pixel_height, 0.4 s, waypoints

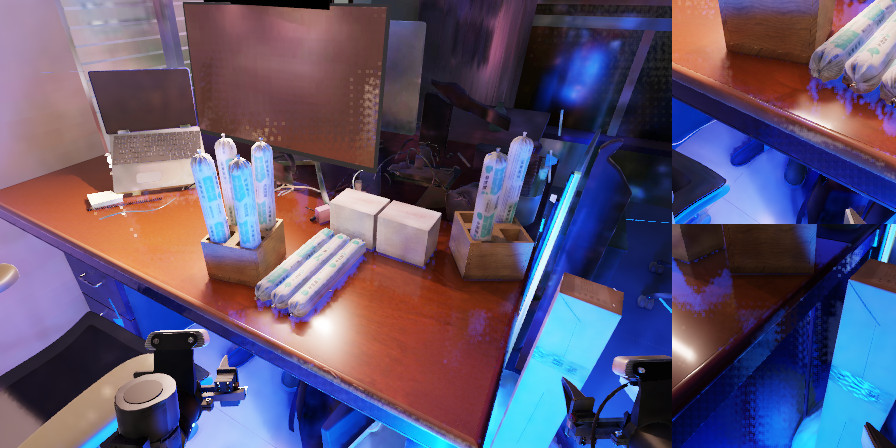R 381 503 360, -3 25 97, 100 1 2, 88. L -215 502 401, -3 28 96, 100 0 3, 73. Camera 588, 0 53 85, 100 1 0

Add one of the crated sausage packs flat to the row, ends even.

L233275137520488502499
